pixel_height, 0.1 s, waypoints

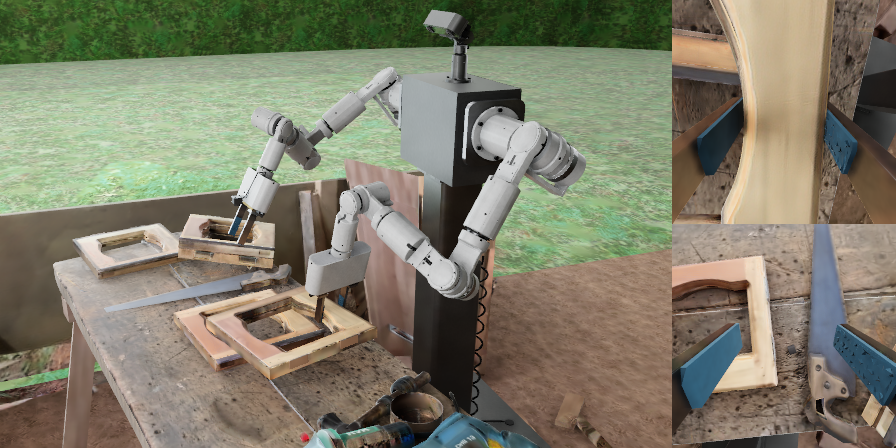R -268 719 1880, -41 88 -22, -41 4 91, 72. L -16 821 1616, -15 96 22, 80 -1 60, 56. Camera 913, 0 34 94, 100 0 0

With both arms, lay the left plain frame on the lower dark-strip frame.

R244245199500489502499 L325306093500498500460
